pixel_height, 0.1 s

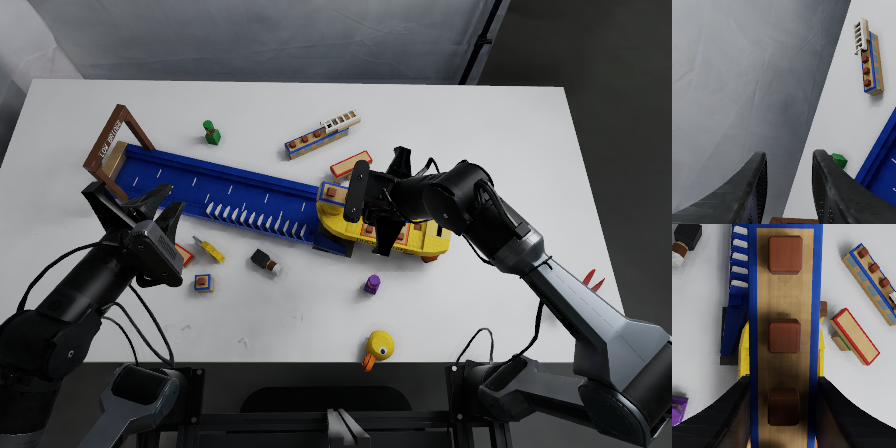R 69 603 288, -36 86 36, 21 -30 93, 31. L -217 503 241, 30 34 89, 30 86 -42, 25. Camera 851, 2 92 38, 100 -2 0

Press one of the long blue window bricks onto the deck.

R385214213491499489469 L168201347500500500499
